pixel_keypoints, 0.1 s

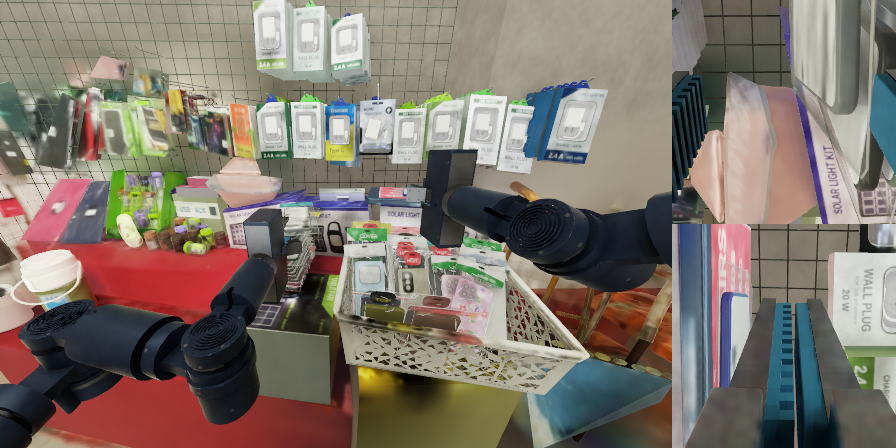R 181 -82 517, -8 -29 95, 0 -96 -29, 2. L -118 14 535, 5 -36 93, 0 93 36, 45. Base. Camera 690, 0 -93 -38

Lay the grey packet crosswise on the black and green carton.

R607460500579451498580441502 L456552492464530491463495495 B500500500
